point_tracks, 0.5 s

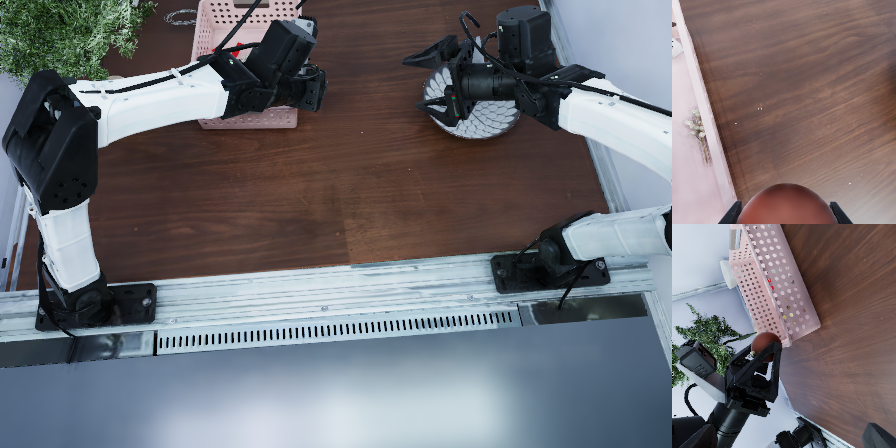R 136 -234 811, -81 -14 57, 34 67 66, 79. L -44 -254 885, 36 -29 89, 92 28 -28, 46. Camera 843, -1 -39 -92
0: (488.6, 82.0, 0.742)
1: (410.5, 56.8, 0.778)
2: (424.1, 108.2, 0.843)
10: (281.9, 87.3, 0.779)
11: (328.4, 88.3, 0.876)
12: (295.5, 81.1, 0.894)

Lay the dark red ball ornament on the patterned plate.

0: (466.6, 71.8, 0.743)
1: (389.9, 39.2, 0.765)
2: (400.7, 94.6, 0.840)
10: (307.4, 91.6, 0.757)
11: (359.0, 72.2, 0.830)
12: (331.4, 68.1, 0.853)
